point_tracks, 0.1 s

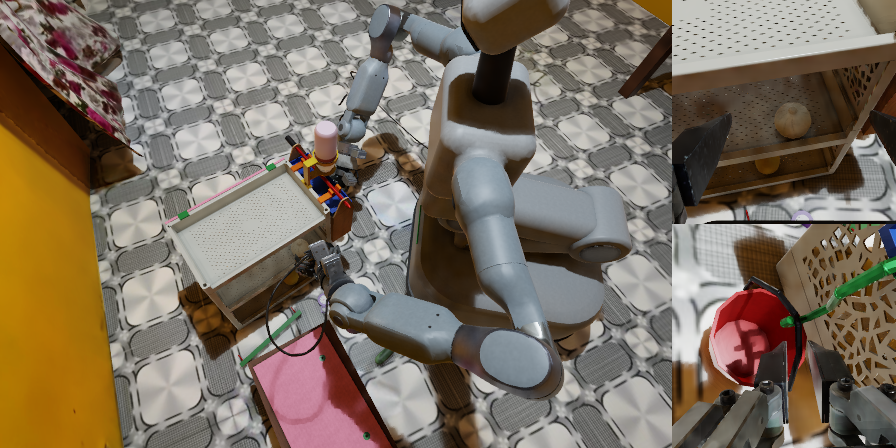R -8 -65 1441, -23 93 27, -81 -2 -58, 15. L -73 71 1077, -37 -36 86, 89 -39 22, 87. Camera 1366, 0 -50 -87
0: (341.2, 176.5, 1.408)
1: (337.7, 207.2, 1.452)
2: (330.3, 206.8, 1.431)
10: (324.8, 268.4, 0.974)
11: (327.2, 241.4, 1.089)
12: (293.0, 256.5, 1.065)

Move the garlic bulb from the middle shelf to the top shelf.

0: (341.2, 176.1, 1.408)
1: (337.7, 206.8, 1.452)
2: (330.1, 206.3, 1.431)
10: (324.8, 268.5, 0.974)
11: (327.3, 241.4, 1.088)
12: (292.8, 256.6, 1.065)
